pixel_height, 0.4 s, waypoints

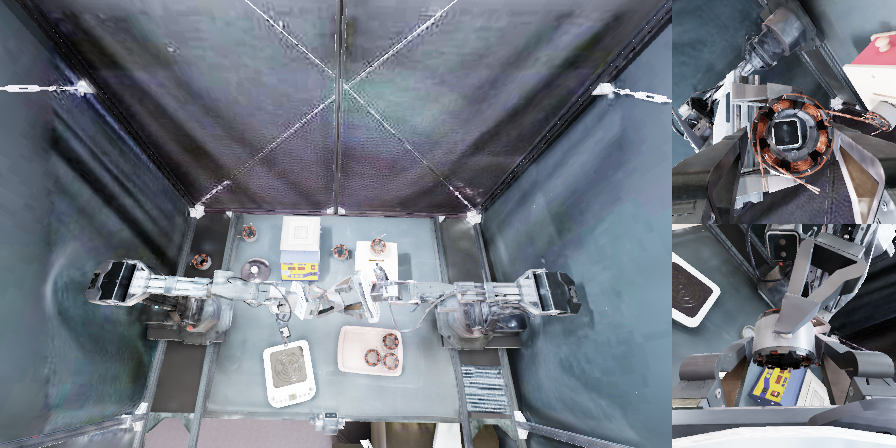R 9 845 178, -89 45 3, -33 -69 64, 57. L 8 841 177, 90 44 -2, -34 73 60, 64. Camera 1151, 1 90 44, 100 -1 0

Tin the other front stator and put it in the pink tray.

R338300303502499500487 L330300314500500500501
